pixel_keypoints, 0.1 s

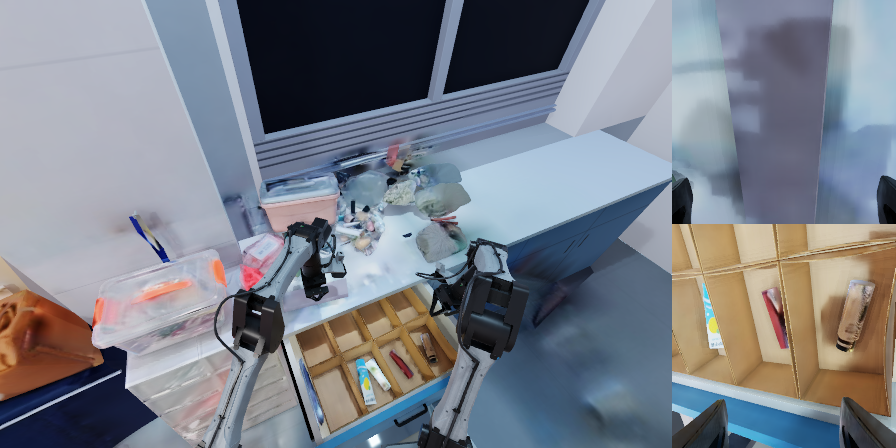R 306 258 891, -42 73 54, 87 14 48, 56. L -68 192 954, 3 67 74, 26 71 -66, 91. Camera 886, -2 -70 -71

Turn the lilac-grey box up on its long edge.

R630593500593631497613631502 L476560512483617507475570514
